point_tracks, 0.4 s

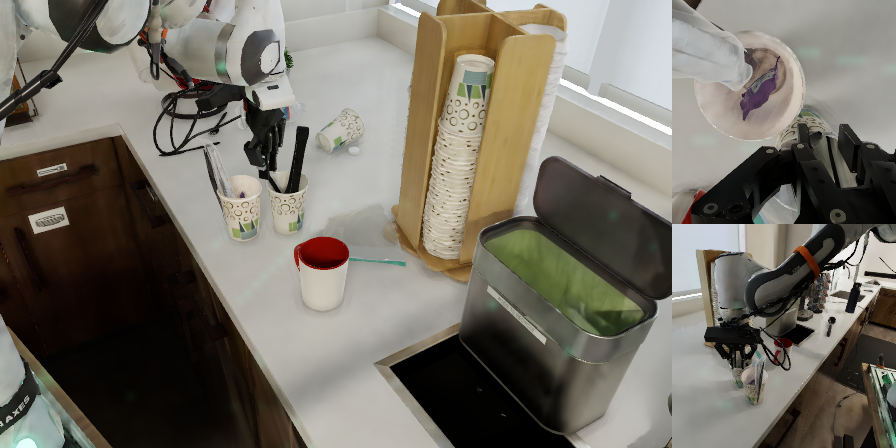R -138 -111 1165, -2 80 60, 35 -56 75, 26. Camera 749, 1 -80 -61
0: (264.6, 115.2, 1.093)
1: (262.7, 174.8, 1.148)
2: (272.7, 163.8, 1.182)

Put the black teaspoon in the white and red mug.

0: (263.4, 117.3, 1.092)
1: (261.8, 176.8, 1.147)
2: (271.9, 165.7, 1.181)
